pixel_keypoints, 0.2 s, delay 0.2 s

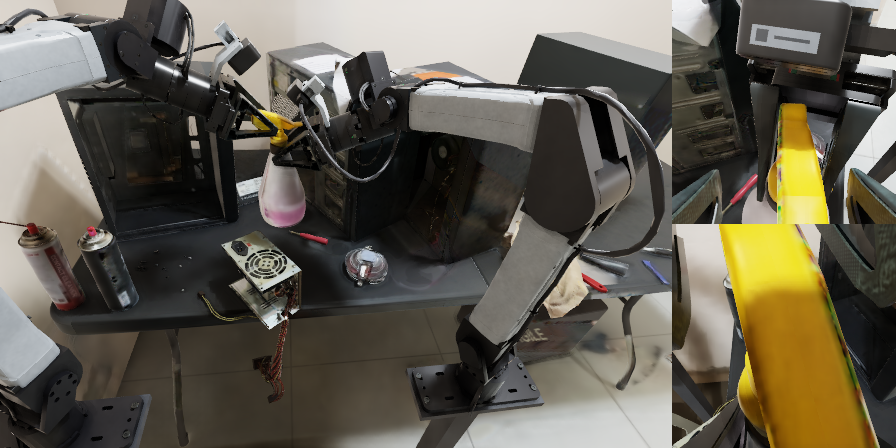R -94 -121 595, -95 28 15, -6 -61 79, 37. L -115 -167 559, 82 21 54, 33 59 -74, 63. Camera 566, 7 -78 -62

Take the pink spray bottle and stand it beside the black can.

R512362500446400527446392477 L351299497432353527427339470
